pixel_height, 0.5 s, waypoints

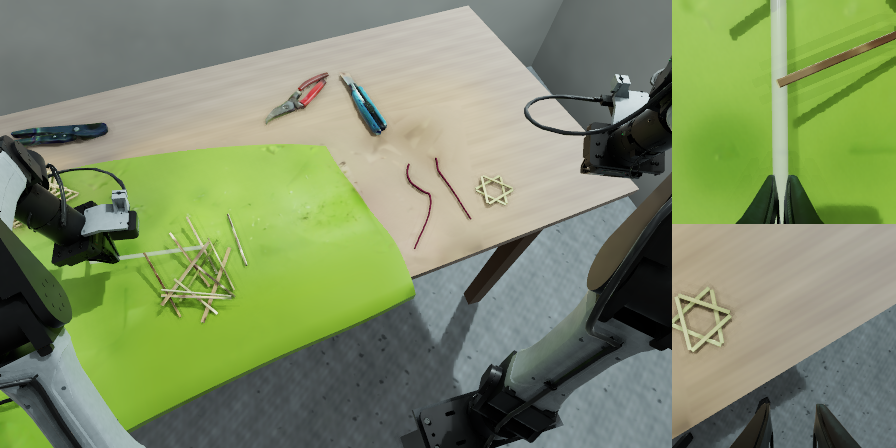R 418 554 420, 5 95 32, 99 1 -16, 22. L -395 678 320, 27 96 -4, 25 -11 -96, 6. Camera 717, 0 87 49, 100 0 0

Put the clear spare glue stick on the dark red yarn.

R593167163500500500501 L069235097508497513495
